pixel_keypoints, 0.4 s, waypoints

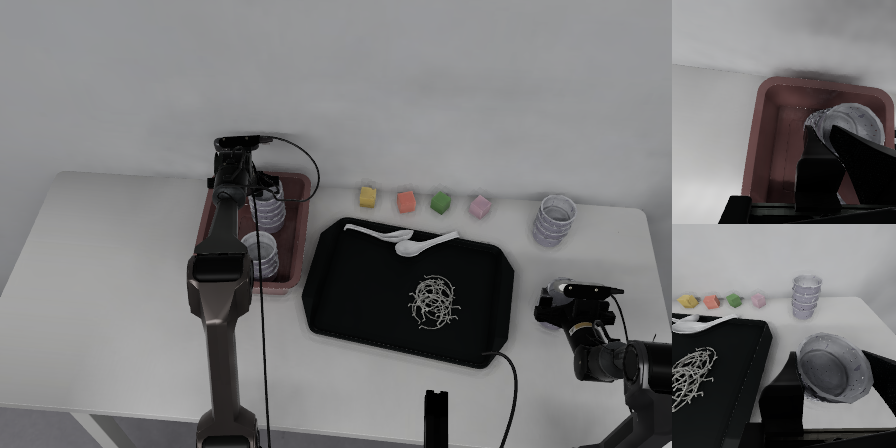R 453 141 1304, 7 -42 90, 100 7 -5, 76. L -189 -76 1418, -1 13 99, 100 -2 1, 26. Camera 1237, 0 -58 -81

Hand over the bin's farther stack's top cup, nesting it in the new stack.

R743655501696602502757608502 L405432501417447501408447501
